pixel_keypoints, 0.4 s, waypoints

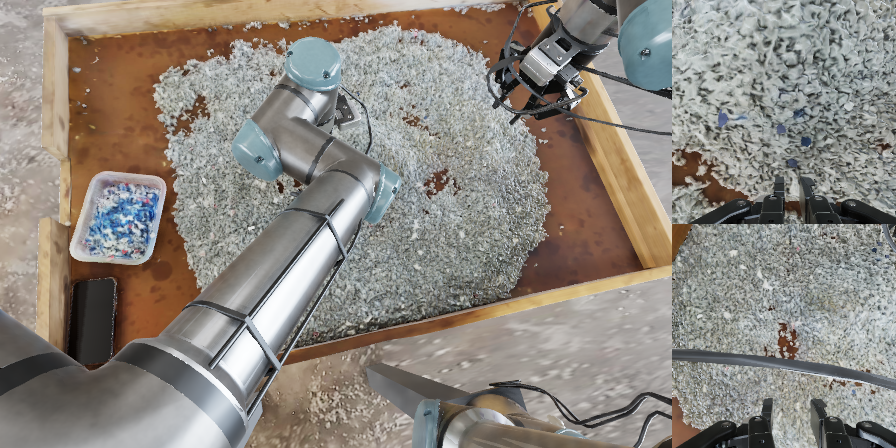R 296 -197 598, -9 30 95, -65 -74 18, 34. L -57 -123 758, -9 30 95, 38 89 -24, 16. Camera 730, 9 -31 -95

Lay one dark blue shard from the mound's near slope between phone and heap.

R720250500682343501661314499 L477384546479436538472413540
